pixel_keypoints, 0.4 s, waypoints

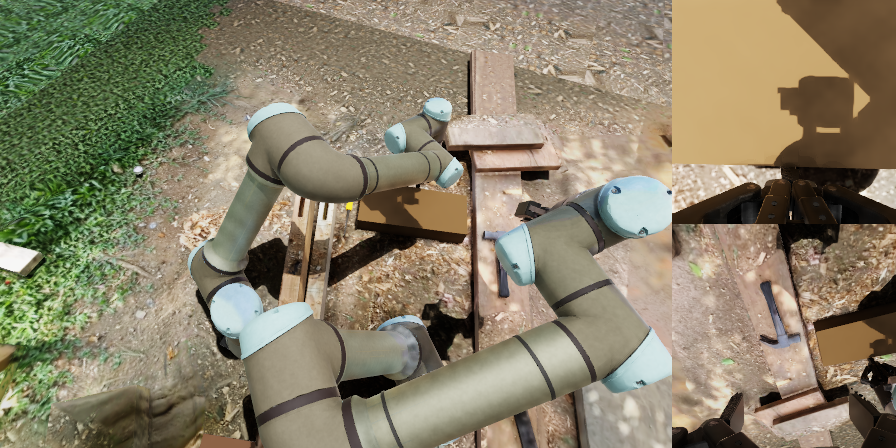R 425 2 749, 21 7 98, -91 -35 22, 87. L 276 -130 1262, 0 59 81, -98 -16 11, 0. Camera 1074, 0 -52 -85

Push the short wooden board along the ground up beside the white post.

R735494500741517499682487501 L589407494580445494583446495
